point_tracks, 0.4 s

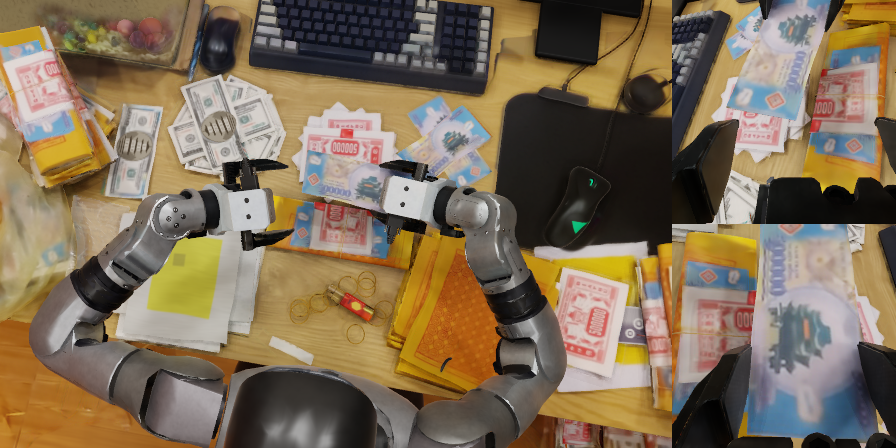R 63 -48 869, -69 -21 70, 22 -97 -9, 59. L -70 -34 836, 77 -13 63, 7 99 12, 80. Camera 944, 0 -20 -98
0: (450.4, 206.1, 0.786)
1: (374.6, 217.0, 0.873)
2: (387.1, 161.8, 0.866)
10: (203.6, 209.0, 0.761)
11: (286.8, 235.8, 0.842)
12: (281.1, 161.7, 0.830)

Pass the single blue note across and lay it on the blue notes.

0: (477.7, 192.8, 0.821)
1: (404.7, 177.3, 0.906)
2: (436.4, 144.3, 0.911)
10: (203.6, 209.1, 0.761)
11: (286.8, 236.2, 0.842)
12: (281.1, 161.3, 0.830)
